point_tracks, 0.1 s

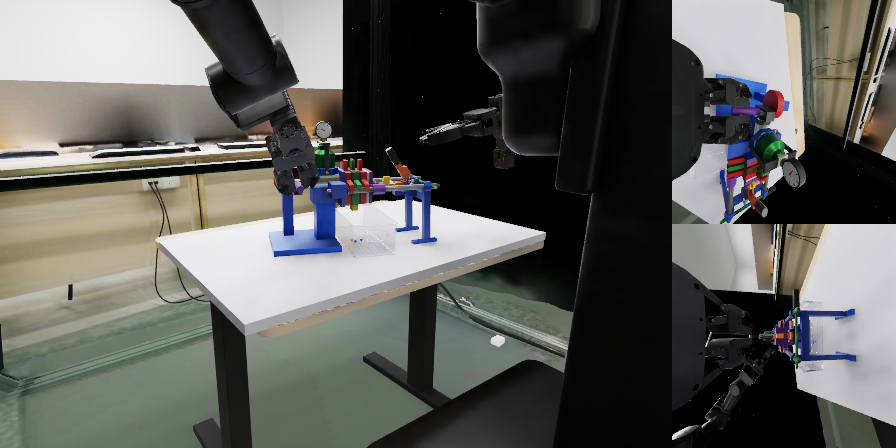R 212 -197 1012, -94 31 -12, 21 25 -94, 7. L -80 -81 935, 4 44 90, 94 -32 11, 15. Camera 313, 0 -96 -26
0: (474.2, 124.2, 1.027)
1: (425.2, 138.6, 1.025)
2: (429.9, 139.4, 0.999)
10: (291.2, 153.3, 0.827)
11: (306.3, 183.5, 0.937)
12: (290.9, 188.5, 0.933)

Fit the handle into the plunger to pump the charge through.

0: (474.2, 124.3, 1.027)
1: (425.3, 138.7, 1.025)
2: (429.9, 139.5, 1.000)
10: (285.9, 155.9, 0.826)
11: (299.3, 187.0, 0.935)
12: (286.4, 191.0, 0.931)
